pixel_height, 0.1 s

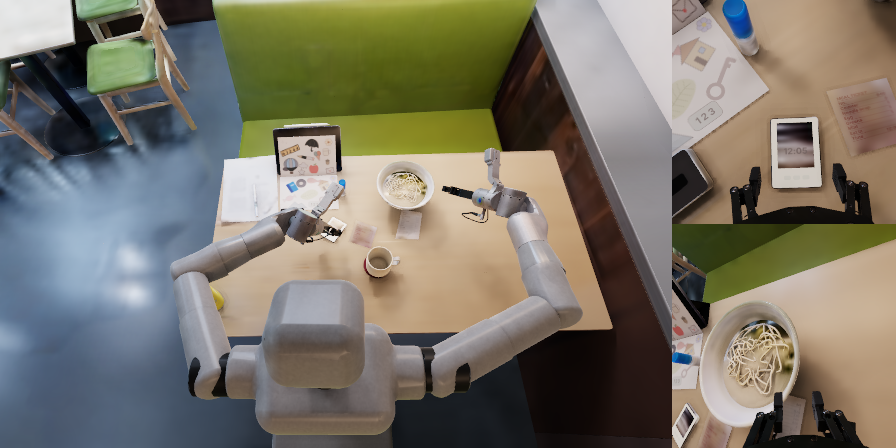R 374 1075 683, -39 68 62, 88 47 4, 29. L -31 1169 597, 28 86 44, 84 0 -54, 70. Camera 1238, 0 89 46, 100 0 0

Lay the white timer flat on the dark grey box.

R450190164500500500501 L330227052500500500500
